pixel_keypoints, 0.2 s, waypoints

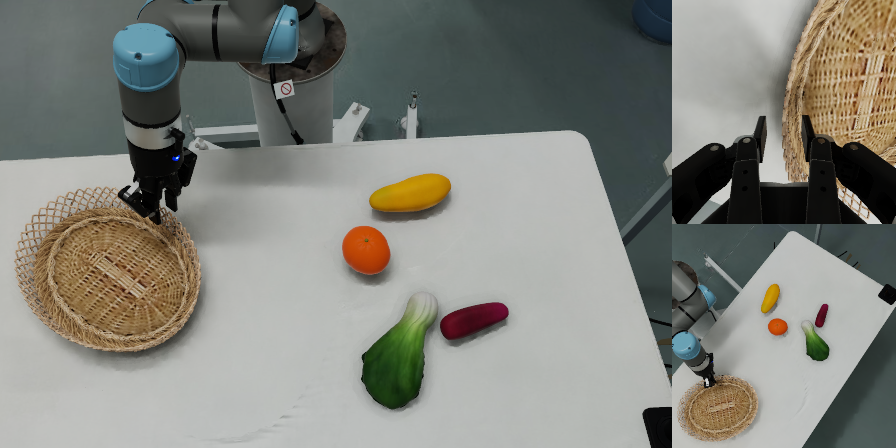R -277 -22 956, -15 63 76, -58 57 -58, 34. Camera 887, 1 -47 -88

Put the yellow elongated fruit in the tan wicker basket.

R334377474351449475326473478
